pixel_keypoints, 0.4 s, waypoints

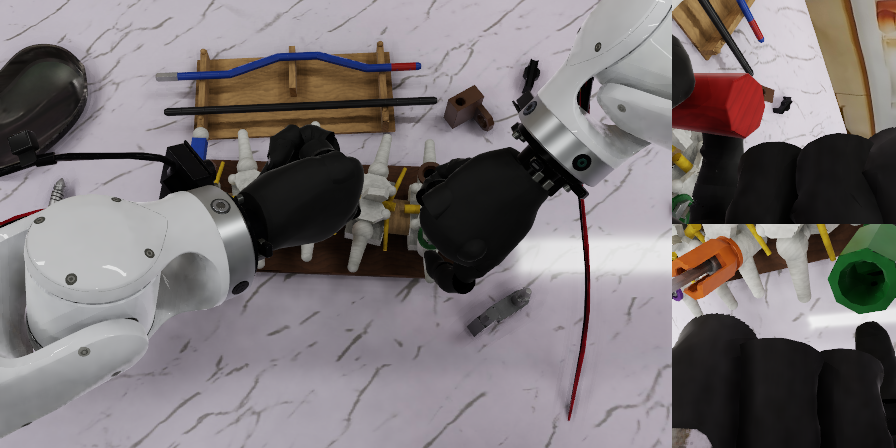R 115 12 616, 4 27 96, 88 -46 9, 43, tips -26 -113 211, -14 -166 206, -24 -125 103, -9 -127 94, 10 -120 89. L -32 -54 582, -18 -30 94, 96 -27 10, 19, tips 0 146 193, 2 164 186, -15 136 94, 0 135 82, 16 127 79. Camera 700, -2 -35 -93

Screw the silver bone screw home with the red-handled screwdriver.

R639461500588541500648494500t500500500i501502499 L482467495478410495456417499t499500501i500500500
